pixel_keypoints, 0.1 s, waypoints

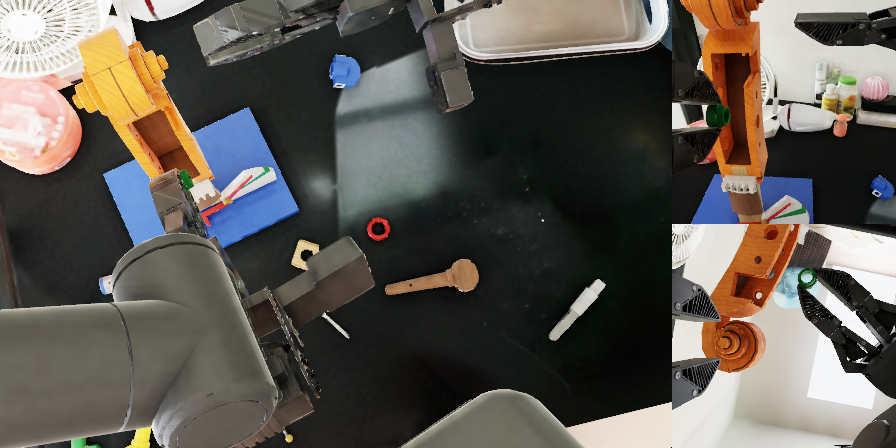R -104 -152 631, -93 36 -7, 8 0 -100, 34. L -151 -30 700, -36 -65 67, 25 62 74, 22. Camera 928, 0 -18 -98

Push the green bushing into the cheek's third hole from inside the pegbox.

R509158500380243503375218496 L366567500339443486329422509
